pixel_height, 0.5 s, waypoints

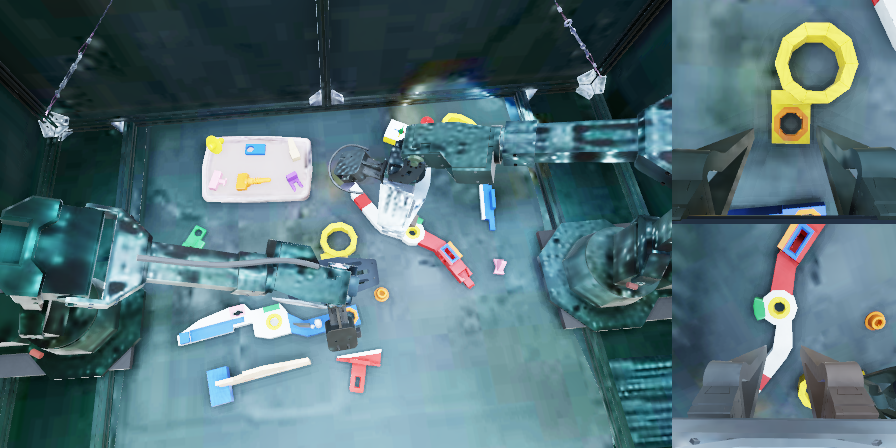R 115 690 298, 5 100 0, -34 1 -94, 31. L -17 761 212, -6 94 33, 99 1 16, 55. Camera 795, -1 93 37, 100 1 0

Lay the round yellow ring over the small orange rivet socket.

R402207118501501504501 L332272035501501499500
